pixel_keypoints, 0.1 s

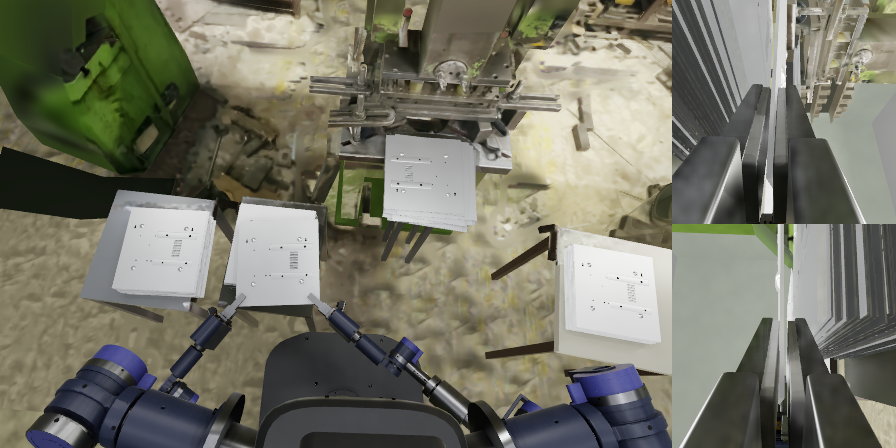R -72 227 1224, -76 -61 24, 1 36 93, 3. L -288 228 1220, 61 -73 31, 4 -36 -93, 3. Camera 1347, 2 -36 -93

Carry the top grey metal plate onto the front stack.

R508649491478609494478610487 L380658491407609494408610487
